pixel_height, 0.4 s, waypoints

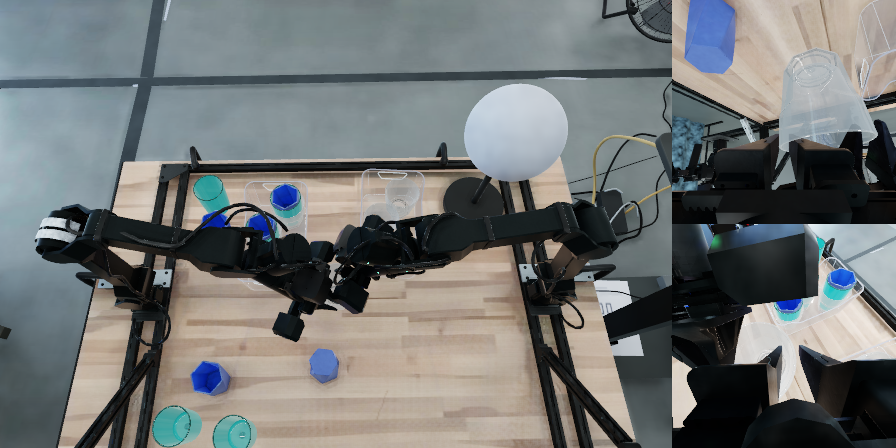R 6 804 292, -61 78 17, 38 9 92, 18. L -11 806 217, 71 67 -22, 38 -9 92, 9. Camera 1018, -1 90 43, 100 1 0

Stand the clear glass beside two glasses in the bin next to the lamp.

R342267212500500500482 L333304211500500500491
